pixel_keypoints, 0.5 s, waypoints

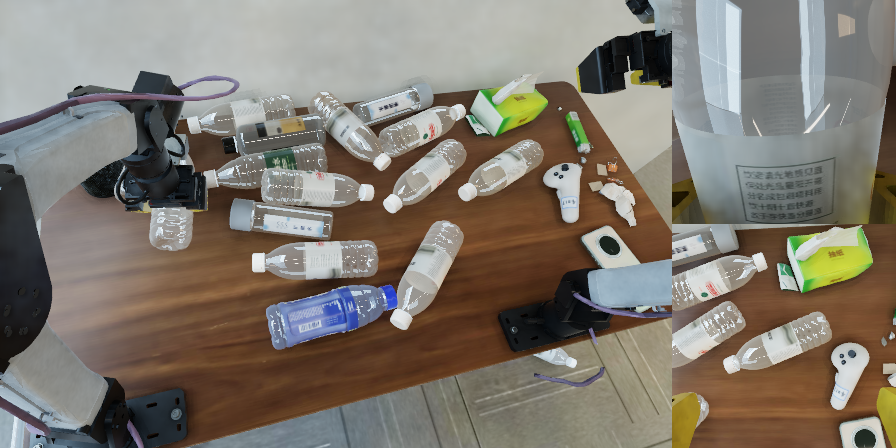R 399 -209 580, -23 -1 97, 96 -16 23, 94. L -272 -31 675, -12 38 92, 99 -3 14, 61. Camera 671, 12 -46 -88

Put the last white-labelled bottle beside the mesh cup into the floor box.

R861232500 L312395430348456437321457445
